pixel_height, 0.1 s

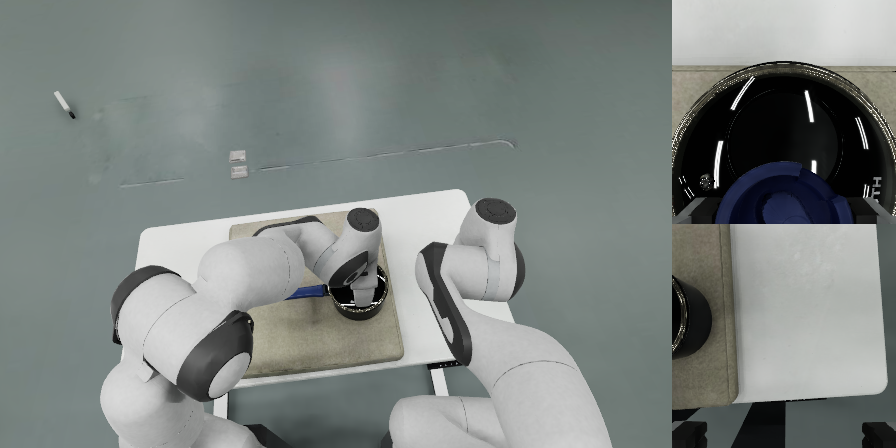R 265 876 407, 0 100 -1, 100 0 5, 78. L 33 998 475, -3 100 0, 11 0 -99, 60. Camera 1177, -2 84 54, 100 2 0

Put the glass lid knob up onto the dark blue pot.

R459280301 L358277180500500500496
